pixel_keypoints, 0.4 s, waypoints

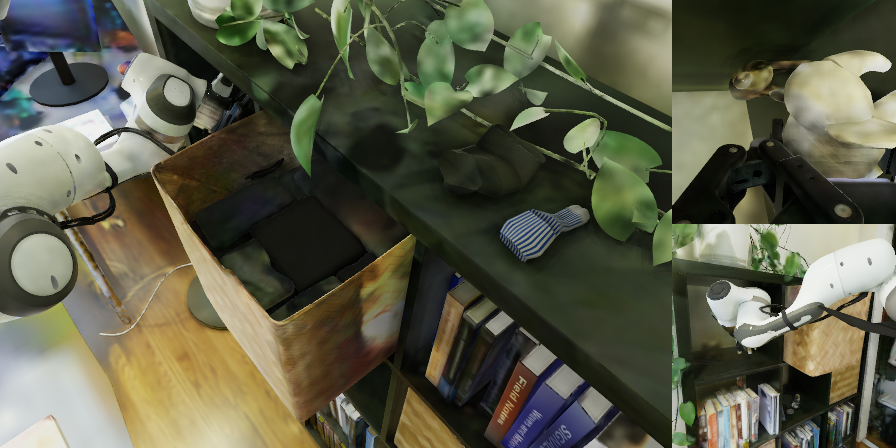R -92 -157 1067, 80 35 48, -57 66 48, 63. Camera 906, 0 -66 -75

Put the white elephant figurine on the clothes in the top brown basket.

R336379402401407417390430400
